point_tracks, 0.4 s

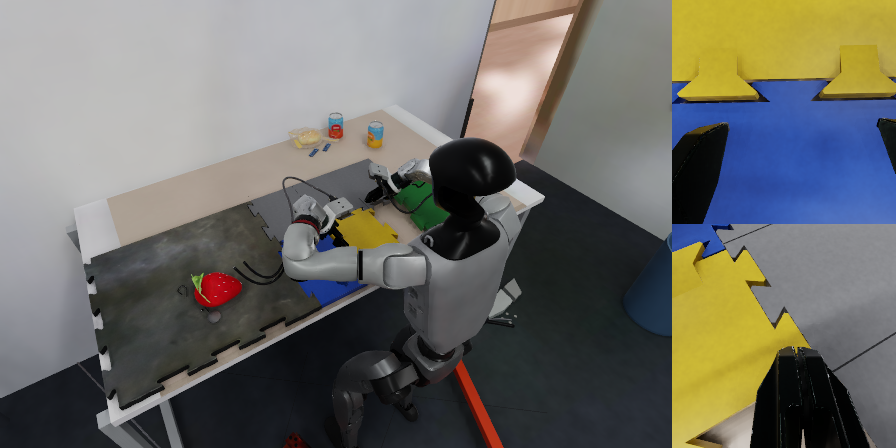R 98 -75 1182, -76 48 44, -3 -70 71, 2. L 4 41 1036, 43 45 78, 52 58 -62, 83. Camera 828, 0 -72 -69
0: (400.1, 179.2, 1.130)
1: (368.0, 202.0, 1.175)
2: (367.4, 197.4, 1.190)
10: (316.7, 218.4, 0.942)
11: (347.6, 250.9, 1.004)
12: (327.7, 227.8, 1.068)

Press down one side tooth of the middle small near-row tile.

0: (406.1, 177.9, 1.125)
1: (375.1, 206.1, 1.156)
2: (372.8, 192.9, 1.200)
10: (318.6, 219.3, 0.961)
11: (349.9, 251.7, 1.018)
12: (330.0, 230.1, 1.086)
